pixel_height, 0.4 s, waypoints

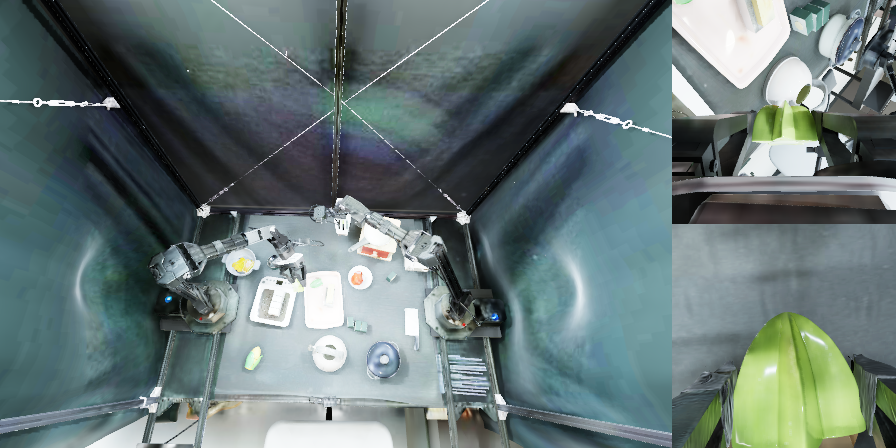R 53 1146 549, -5 100 8, 3 -8 100, 42. L -104 1070 280, 48 60 -64, 64 -74 -21, 43. Camera 1238, 2 90 44, 100 -2 0

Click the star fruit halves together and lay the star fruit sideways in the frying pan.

R344220201507496496493 L313283176476510475493
